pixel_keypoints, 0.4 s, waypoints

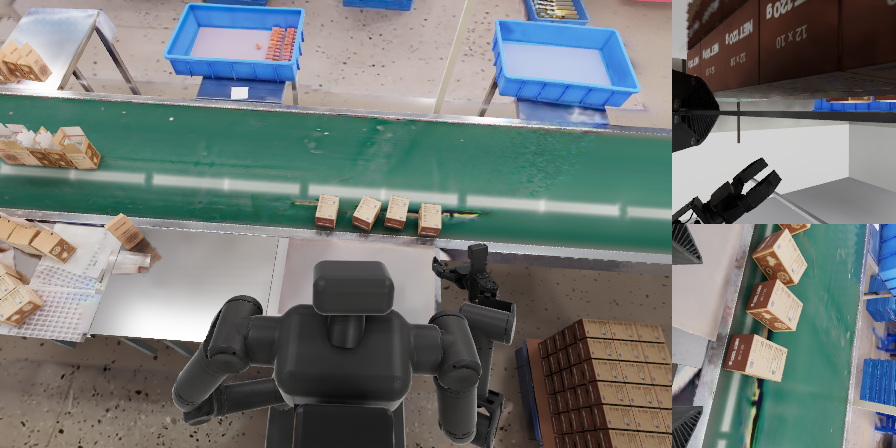R 365 93 1257, -18 -41 89, 98 -17 11, 108. L 127 322 1260, 81 -51 29, 1 -48 -88, 2. Camera 1343, 1 -49 -87

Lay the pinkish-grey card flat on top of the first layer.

L515686506546652508545653502
